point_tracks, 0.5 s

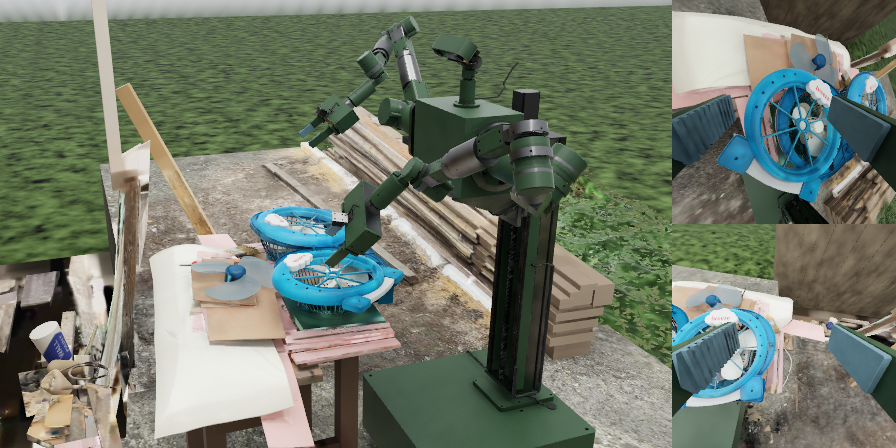R -83 -262 2195, -77 64 0, -37 -44 82, 83. L -9 50 1640, -58 58 58, -2 -72 70, 86. Camera 855, 0 -94 -34
0: (339.1, 112.6, 2.196)
1: (314.5, 143.7, 2.153)
2: (303.2, 132.2, 2.238)
10: (363.6, 215.4, 1.571)
11: (331.5, 229.4, 1.677)
12: (332.3, 263.9, 1.603)

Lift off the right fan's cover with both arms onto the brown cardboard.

0: (334.7, 130.7, 2.185)
1: (313.1, 165.7, 2.159)
2: (305.7, 156.7, 2.239)
10: (349.9, 197.8, 1.691)
11: (321.6, 212.5, 1.798)
12: (321.1, 243.2, 1.724)
